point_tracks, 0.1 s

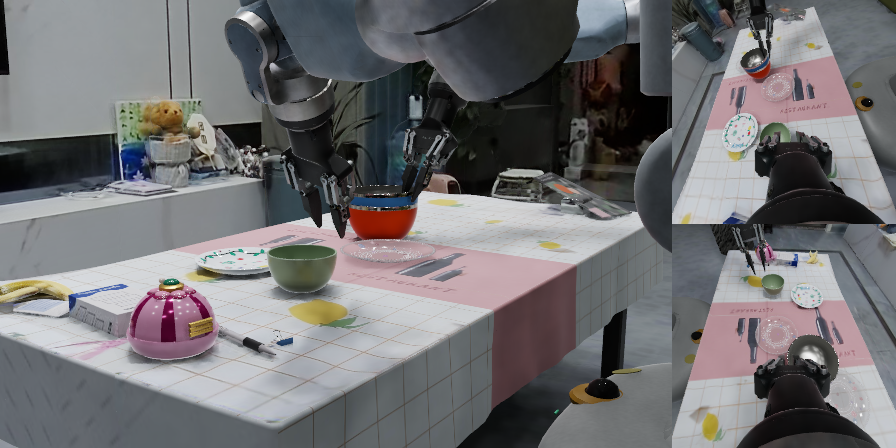R 121 -48 1289, -37 91 -17, -75 -19 64, 18. L -7 2 998, 16 73 67, 76 34 -55, 37. Camera 281, 0 -98 -19
0: (434.7, 129.7, 1.309)
1: (418.8, 196.8, 1.277)
2: (400.0, 193.1, 1.301)
10: (313.7, 151.6, 0.917)
11: (347.4, 233.6, 0.982)
12: (313.5, 218.3, 1.013)

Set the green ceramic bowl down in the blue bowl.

0: (434.7, 129.7, 1.309)
1: (419.2, 196.9, 1.276)
2: (399.7, 193.0, 1.301)
10: (313.5, 151.5, 0.917)
11: (346.8, 233.3, 0.983)
12: (313.7, 218.3, 1.013)
